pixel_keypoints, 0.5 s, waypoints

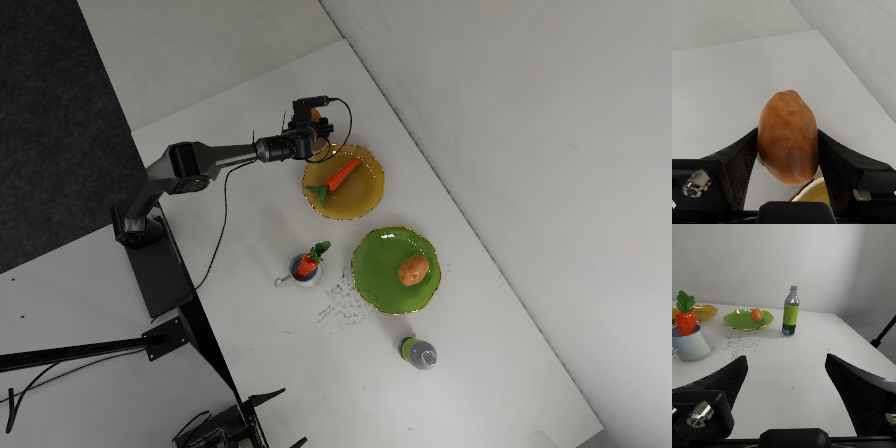R -98 415 706, 87 -36 34, 47 81 -34, 100. L -74 -298 985, 6 -47 88, 99 -8 -11, 63. Camera 955, 0 -26 -96

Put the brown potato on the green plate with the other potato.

R401836500 L481407434508406437496397440
